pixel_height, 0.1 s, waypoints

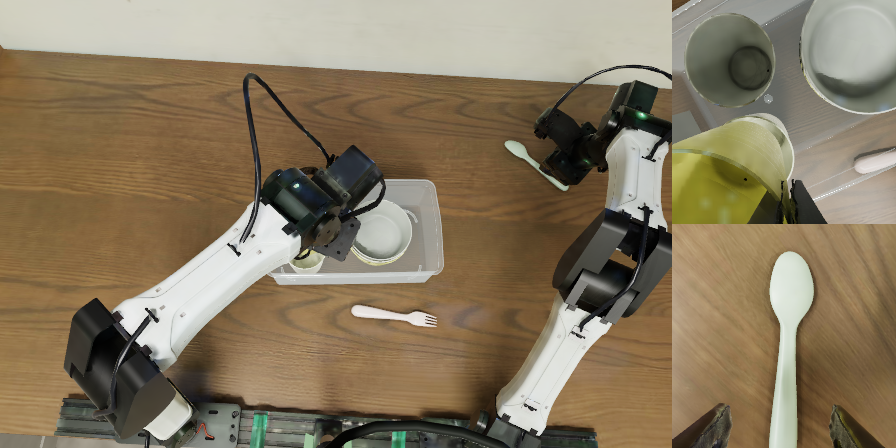R 444 835 475, -13 92 36, 67 -19 72, 48. L -4 726 276, 7 96 27, 90 5 -43, 6. Camera 907, 2 93 37, 100 -2 0

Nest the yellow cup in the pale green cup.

R553160072499500500499 L324246129497500502494
